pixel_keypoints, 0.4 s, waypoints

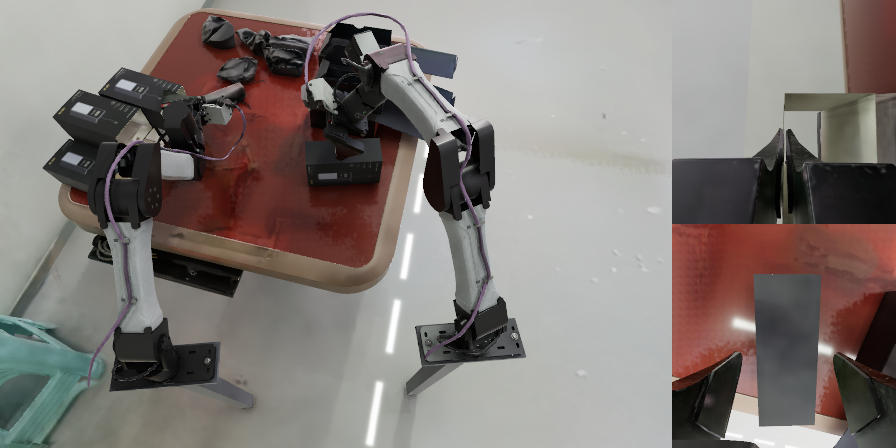R 5 -194 921, -61 38 70, -5 -90 44, 87. L -415 -326 1006, -26 -85 46, -1 48 88, 2. Camera 861, -2 -48 -88

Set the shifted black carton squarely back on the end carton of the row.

R538330500 L333348490330300487328293493
